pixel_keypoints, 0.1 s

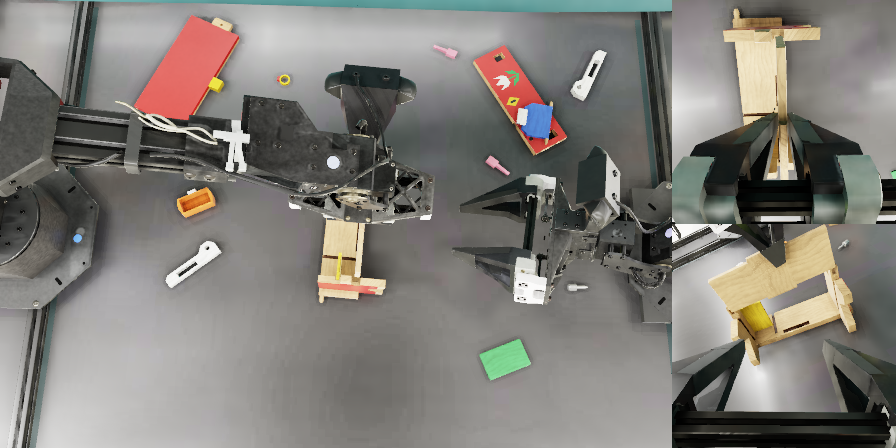R 159 6 707, -94 -11 31, 27 -80 53, 60. L 33 -26 706, 7 9 99, 99 9 -8, 6. Camera 812, -1 -25 -97

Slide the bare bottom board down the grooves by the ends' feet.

R739525500627550498637466502 L525449516535472514519470513
